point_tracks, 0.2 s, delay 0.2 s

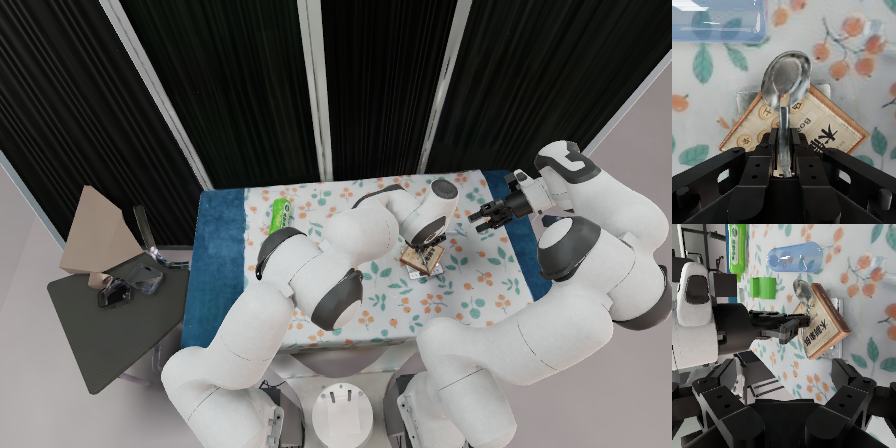R 412 1 1136, -82 44 38, 54 33 78, 85. L 275 78 1235, 1 51 86, 99 -9 4, 10. Camera 1174, -2 -51 -86
0: (515.0, 206.1, 1.091)
1: (470.2, 218.5, 1.095)
2: (479.2, 230.1, 1.177)
10: (428.5, 229.9, 1.132)
11: (425.8, 247.7, 1.236)
12: (416.5, 248.6, 1.235)

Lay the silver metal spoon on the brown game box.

0: (514.9, 206.1, 1.091)
1: (470.1, 218.6, 1.096)
2: (479.2, 230.1, 1.177)
10: (429.3, 229.3, 1.130)
11: (425.3, 247.3, 1.234)
12: (419.0, 247.9, 1.234)
